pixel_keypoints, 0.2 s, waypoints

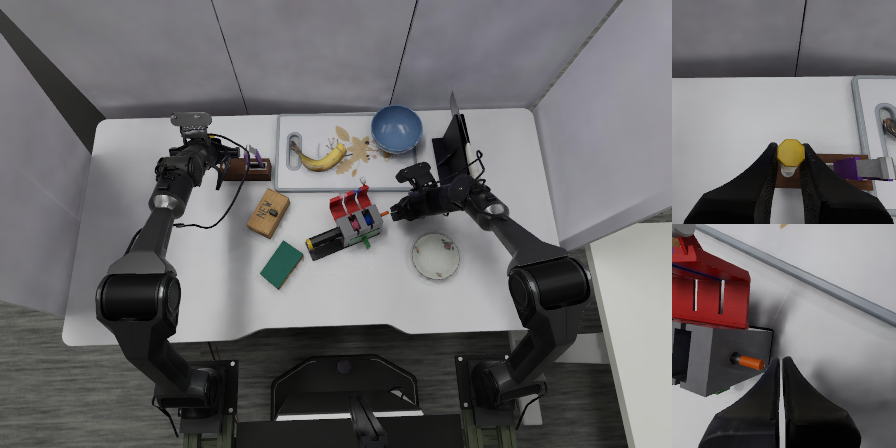R 144 -34 983, -52 11 85, 77 -36 52, 0. L -278 -180 942, 0 -39 92, 100 0 0, 15. Camera 998, 0 -30 -95

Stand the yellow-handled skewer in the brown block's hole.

R596467500557481500563476500 L363402500393382500364382500
